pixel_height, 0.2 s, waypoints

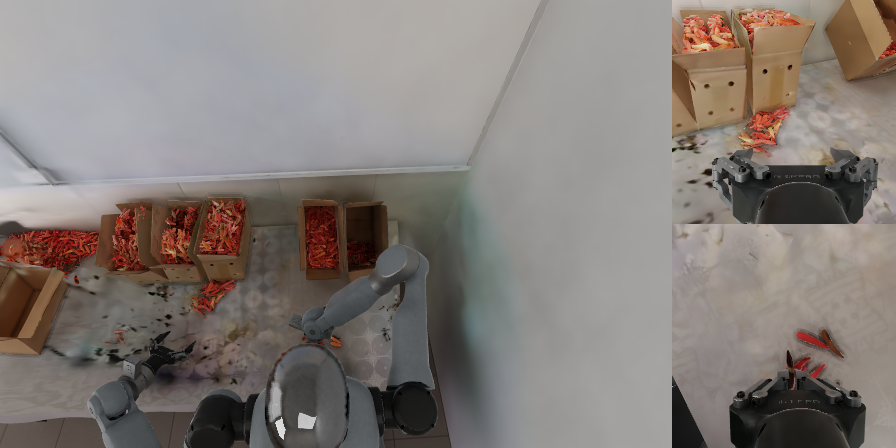R -83 1401 366, -10 99 4, 38 0 93, 8. L -526 1254 357, 27 57 78, 95 0 -33, 102. Camera 1446, 0 83 55, 100 -1 0

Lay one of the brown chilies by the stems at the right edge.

R317344062500500500497
